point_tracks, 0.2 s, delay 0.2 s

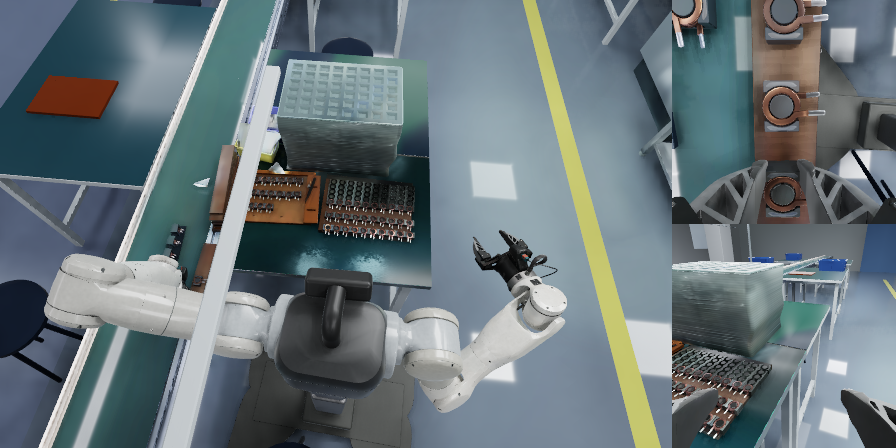R 435 41 1114, -27 -68 68, 96 -23 15, 82. L -467 263 1221, -1 49 87, 100 9 -4, 21. Camera 1243, 2 -49 -87
0: (512.1, 270.3, 1.033)
1: (471.6, 242.7, 1.106)
2: (503.8, 234.3, 1.122)
10: (173.7, 295.3, 1.116)
11: (193.5, 308.5, 1.220)
12: (180.8, 307.2, 1.222)

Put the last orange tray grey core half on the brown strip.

10: (174.3, 296.0, 1.122)
11: (195.6, 309.3, 1.226)
12: (178.9, 307.7, 1.227)
